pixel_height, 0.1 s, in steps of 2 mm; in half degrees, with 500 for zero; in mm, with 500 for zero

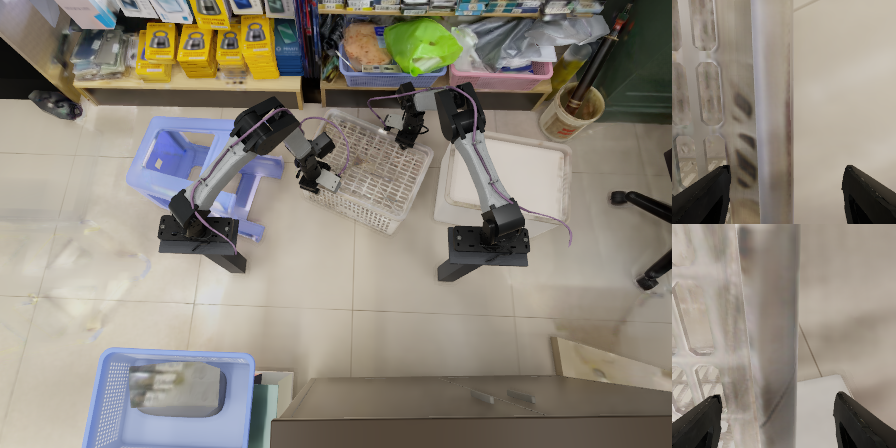R 249 1275 711, 0 100 0, 42 0 91, 57. L -64 1267 529, 22 97 -11, -44 0 -90, 56. Camera 1507, -1 96 29, 100 1 0

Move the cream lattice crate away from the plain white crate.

R407141116500500500499 L320186120500500500499
